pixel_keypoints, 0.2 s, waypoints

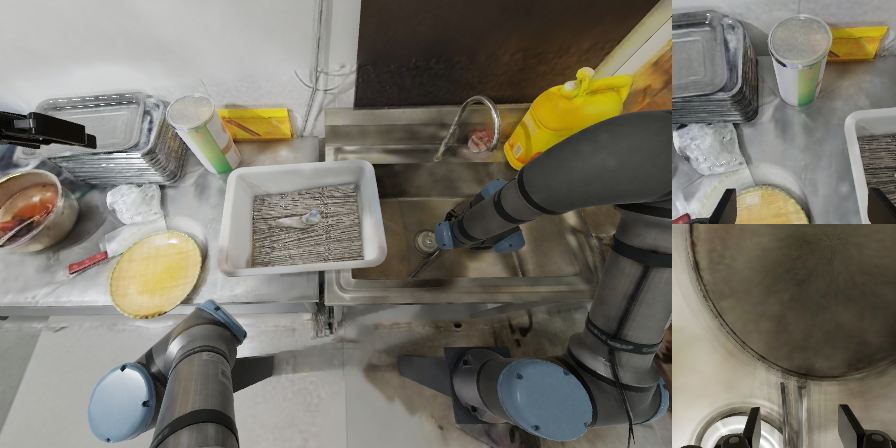R 452 40 1013, 1 42 91, 65 68 -32, 56. L -429 -130 426, 0 -7 100, 100 1 0, 88. Camera 757, -1 -42 -91

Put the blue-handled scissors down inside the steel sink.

R663485423634496433656519431
